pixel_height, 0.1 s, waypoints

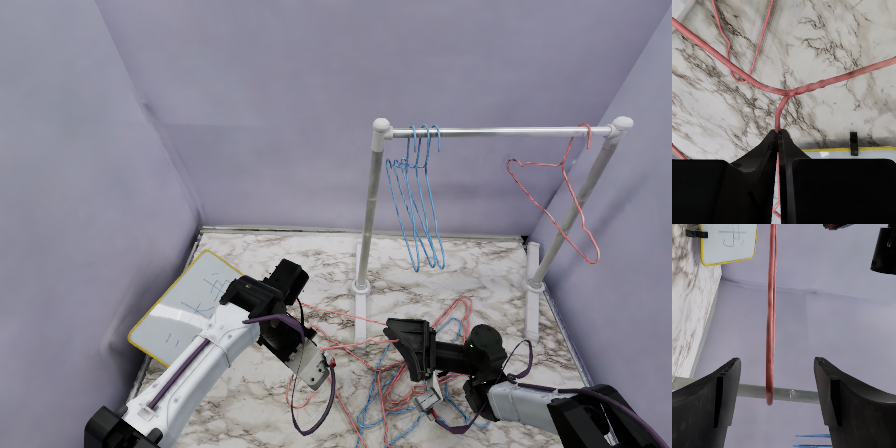R 125 702 355, -99 1 16, -4 -98 -21, 63. L -92 714 331, 28 96 4, -64 22 -74, 3. Camera 896, 1 72 69, 100 -1 0

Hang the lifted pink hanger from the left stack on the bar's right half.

R390331191499500499501 L290343182500500501497
